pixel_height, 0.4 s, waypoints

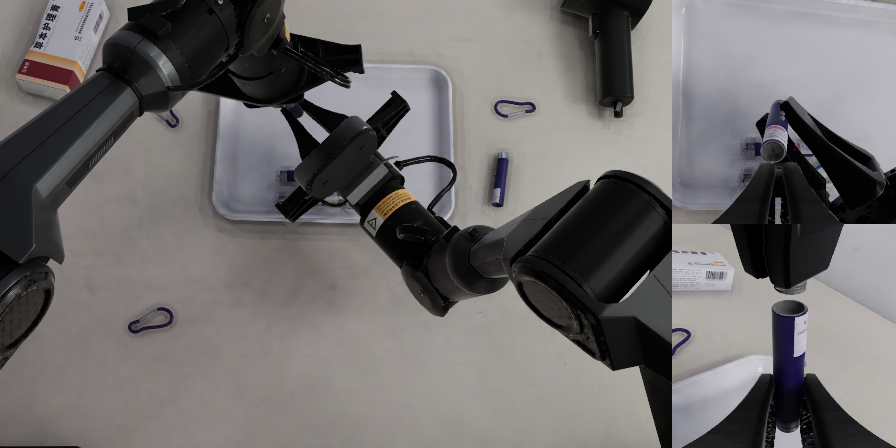R -26 771 387, -63 16 76, 72 -27 64, 12. L -39 701 374, 13 97 20, 99 -15 5, 3. Camera 856, 1 94 33, 100 -1 0

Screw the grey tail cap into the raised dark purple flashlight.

R299113086500500500488 L283092146501498499497
